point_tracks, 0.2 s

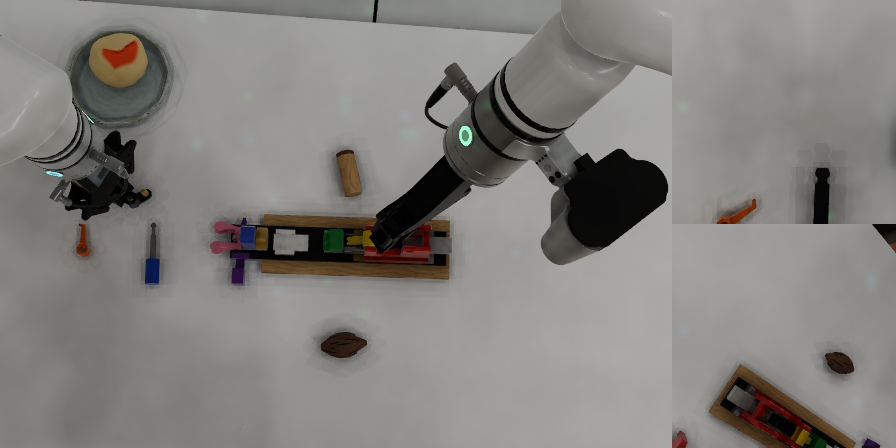R 49 7 742, -37 42 83, -73 42 -54, 18. L -224 -34 898, 5 24 97, 50 -85 18, 10. Camera 910, 0 -21 -98
0: (464.4, 165.1, 0.642)
1: (409.3, 222.8, 0.752)
2: (378.5, 241.7, 0.731)
10: (78.9, 154.5, 0.782)
11: (125.7, 179.1, 0.901)
12: (110.0, 203.3, 0.895)

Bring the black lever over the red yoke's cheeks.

0: (480.6, 163.7, 0.647)
1: (413.8, 225.8, 0.752)
2: (386.2, 245.5, 0.728)
10: (79.0, 154.3, 0.782)
11: (123.1, 182.9, 0.900)
12: (112.5, 199.3, 0.896)
